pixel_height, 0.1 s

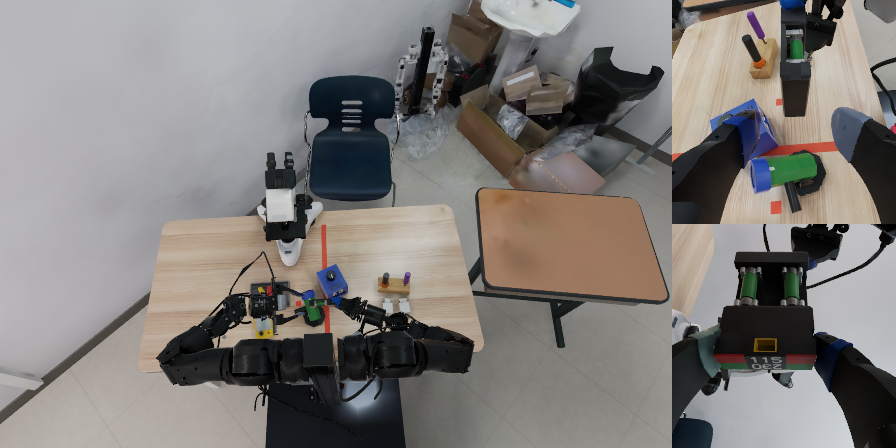R -27 1145 396, -94 -5 33, -2 -98 -22, 54. L -124 1134 385, 92 36 16, 7 25 -96, 46. Camera 1380, -2 86 50, 100 2 0

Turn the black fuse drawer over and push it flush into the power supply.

R335303234504500501459 L305304246500501498501
